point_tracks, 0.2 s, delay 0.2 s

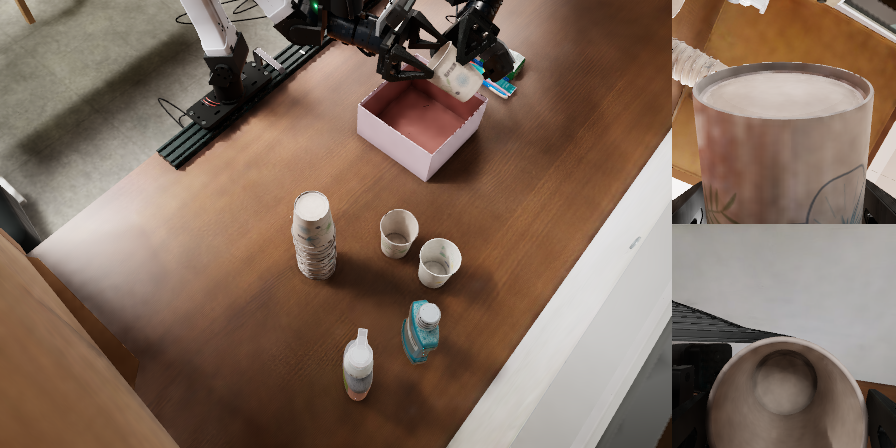R 166 -277 825, 89 43 -18, -46 78 -42, 71. L 193 -263 835, -45 80 -40, 40 -21 -89, 66. Camera 871, 0 -46 -89
0: (370.7, 32.6, 0.846)
1: (445.3, 41.3, 0.844)
2: (424.8, 76.4, 0.806)
10: (474.0, 22.9, 0.882)
11: (466.2, 55.2, 0.796)
12: (435.2, 80.3, 0.873)

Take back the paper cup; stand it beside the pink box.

0: (363.6, 43.5, 0.836)
1: (438.6, 53.5, 0.832)
2: (418.6, 87.4, 0.797)
10: (474.0, 22.9, 0.882)
11: (471.5, 50.9, 0.785)
12: (430.8, 83.8, 0.885)
